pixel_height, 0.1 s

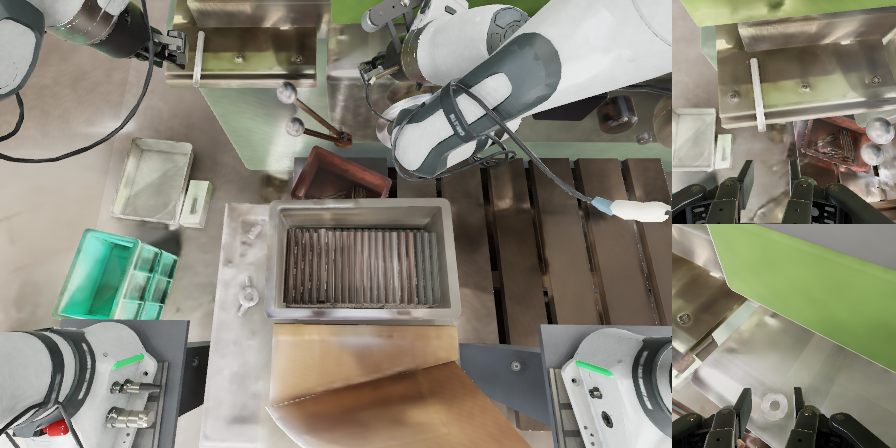R 63 586 505, -36 74 57, 84 0 54, 40. L -274 462 409, 5 92 39, 99 0 -13, 34. Camera 723, -2 96 29, 100 2 0

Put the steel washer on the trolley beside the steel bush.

R373063133500500499499 L169060261500500500499
